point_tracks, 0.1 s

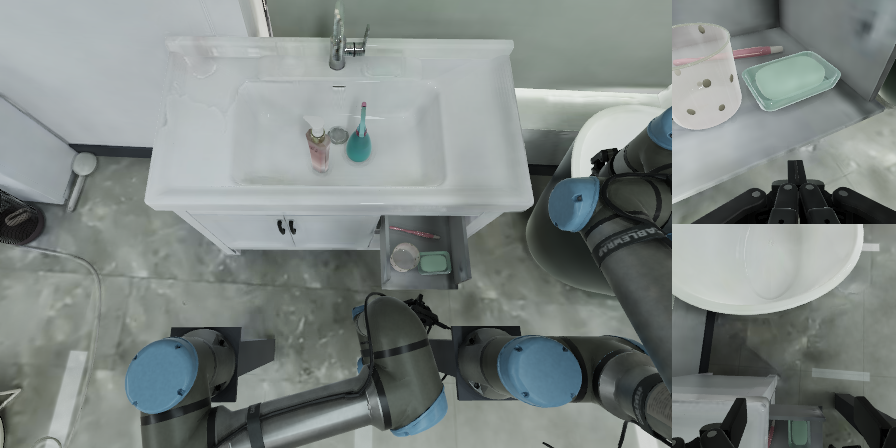R 565 -53 780, 28 27 92, 5 95 -30, 88. L 285 253 1230, 32 -50 80, 91 41 -11, 0. Camera 884, 1 -29 -96
0: (622.8, 178.0, 0.670)
1: (591.5, 176.8, 0.796)
2: (604.5, 223.4, 0.764)
10: (414.8, 323.9, 1.134)
11: (422.6, 299.6, 1.229)
12: (417.1, 297.1, 1.231)

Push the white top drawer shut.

0: (622.7, 178.0, 0.670)
1: (591.4, 176.8, 0.796)
2: (604.5, 223.4, 0.764)
10: (414.4, 318.4, 1.141)
11: (422.3, 294.6, 1.236)
12: (416.8, 292.1, 1.238)
